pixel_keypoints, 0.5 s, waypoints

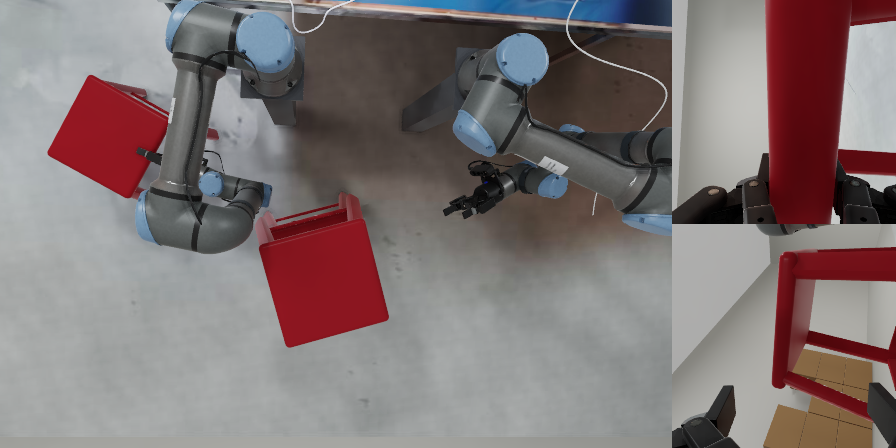R 350 -27 1371, -84 45 -29, -37 -11 92, 88. L -633 -237 1502, -92 -39 -10, -7 -9 99, 37. Camera 1218, 7 9 -99

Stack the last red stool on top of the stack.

R646461500627489500606484500 L302439386267406373264406396
